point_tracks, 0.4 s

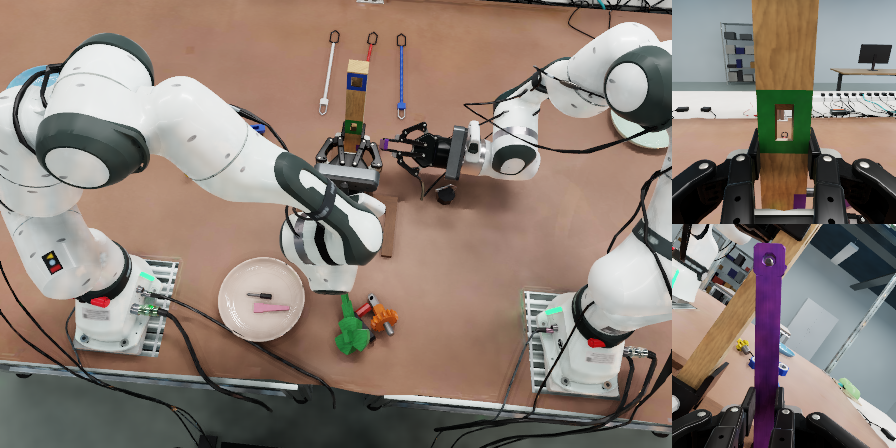R 124 -192 1205, -99 -15 2, 14 -98 -17, 20. L 37 -199 1043, 14 -93 35, 99 12 -6, 37. Camera 1153, 1 -39 -92
0: (436.3, 152.0, 1.203)
1: (385.8, 153.1, 1.208)
2: (388.5, 136.5, 1.201)
10: (346.5, 180.3, 1.001)
11: (367.4, 130.8, 1.042)
12: (340.3, 127.7, 1.045)

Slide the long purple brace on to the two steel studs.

0: (436.4, 153.0, 1.202)
1: (386.6, 150.0, 1.206)
2: (387.9, 141.8, 1.202)
10: (346.5, 180.2, 1.001)
11: (358.5, 129.7, 1.043)
12: (349.0, 128.6, 1.044)
